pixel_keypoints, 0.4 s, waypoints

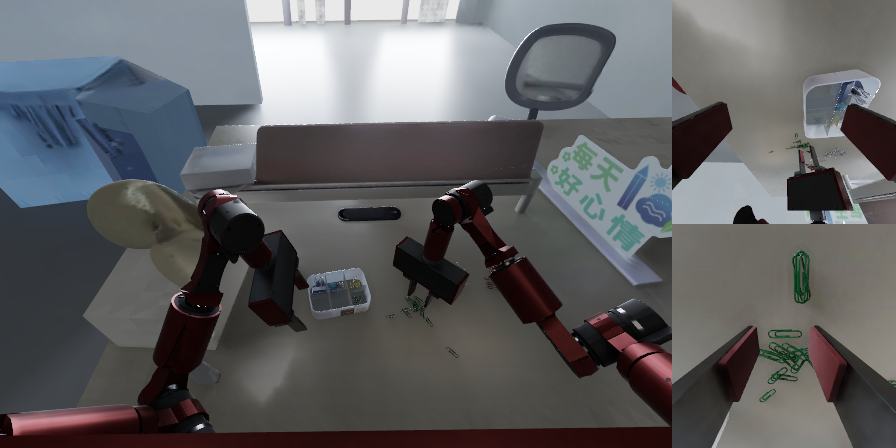R 210 181 803, 1 71 70, 72 49 -50, 41. L -74 169 668, 35 66 66, -2 -70 71, 92. Base. Head 0 45. Camera 717, -1 -71 -70

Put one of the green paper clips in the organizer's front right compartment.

R592566511572597512595621508 L437572500466589497463656504 B500500500 E500500
